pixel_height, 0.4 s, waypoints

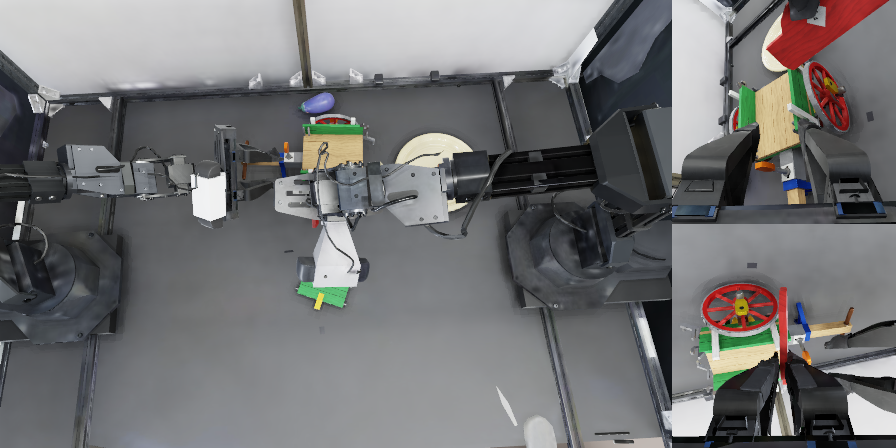R -34 614 244, -24 92 32, -97 -23 -6, 4. L -102 644 303, 88 40 26, -7 65 -76, 30. Camera 810, -1 95 31, 100 1 0

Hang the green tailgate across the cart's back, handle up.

R317196196500500500496 L275165163456470495499
